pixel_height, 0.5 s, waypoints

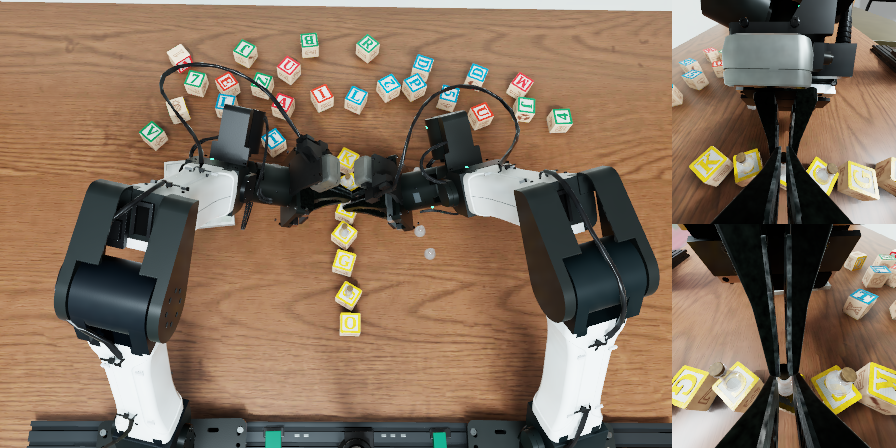R 37 832 333, -90 43 -3, -2 1 100, 14. L 23 802 333, 91 41 3, 4 -2 -100, 7. Camera 877, 2 94 34, 100 -2 0

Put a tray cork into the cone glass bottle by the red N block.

R351203045500500500496 L343197070498500500499
